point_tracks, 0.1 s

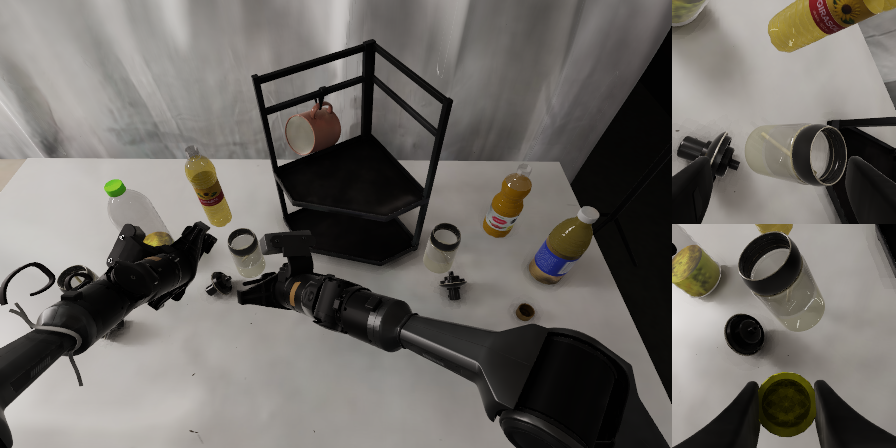R -111 102 674, -52 0 86, 85 -8 52, 31. L -250 59 690, 11 -13 99, 55 -82 -17, 79. Camera 717, -3 -62 -79
0: (303.3, 292.1, 0.571)
1: (259.2, 284.1, 0.660)
2: (286.5, 279.4, 0.687)
10: (160.0, 273.7, 0.572)
11: (211.1, 234.4, 0.682)
12: (184.6, 278.3, 0.698)

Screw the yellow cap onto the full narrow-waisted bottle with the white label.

0: (322.6, 287.0, 0.564)
1: (270.2, 275.2, 0.644)
2: (294.1, 272.4, 0.673)
10: (165.0, 268.0, 0.556)
11: (222.4, 232.8, 0.663)
12: (204.3, 277.4, 0.680)
